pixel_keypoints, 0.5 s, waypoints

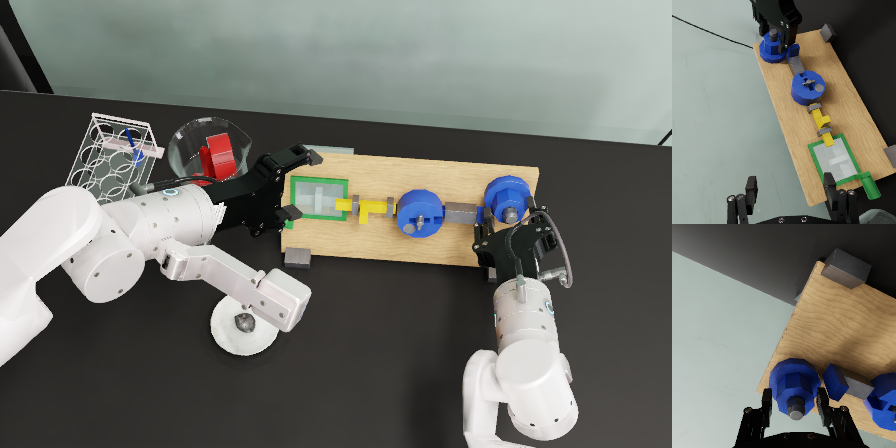R 202 -9 978, 8 -62 78, -92 26 30, 43. L -41 -40 906, 67 -22 71, -32 78 55, 66. Camera 1007, 0 -44 -90

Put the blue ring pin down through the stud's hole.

R680630461688494458652540472 L296463509391430489366337511
